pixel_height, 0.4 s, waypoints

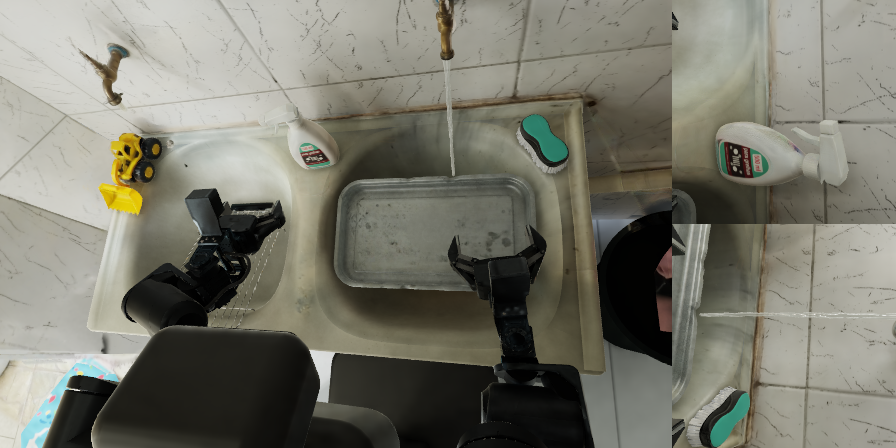R 53 729 203, -6 29 95, 100 -1 7, 107. L -383 702 288, 5 55 83, 100 3 -7, 107. Camera 867, -28 91 29, 96 29 0

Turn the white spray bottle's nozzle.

L270156218511481498500
